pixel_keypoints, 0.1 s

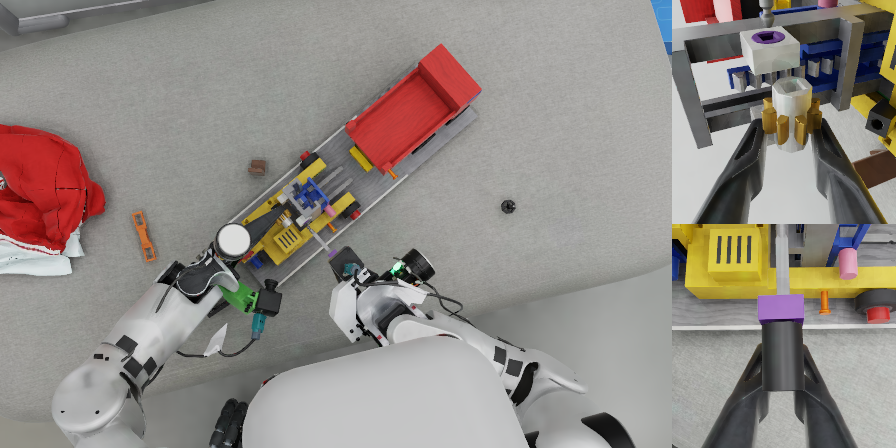R 5 50 925, -48 -47 74, 76 -64 8, 11. L -78 -5 930, 68 -58 44, -31 32 90, 21. Camera 1023, 1 -9 -100

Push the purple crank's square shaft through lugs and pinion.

R552635500498565500510550499 L373574500441494489444487510
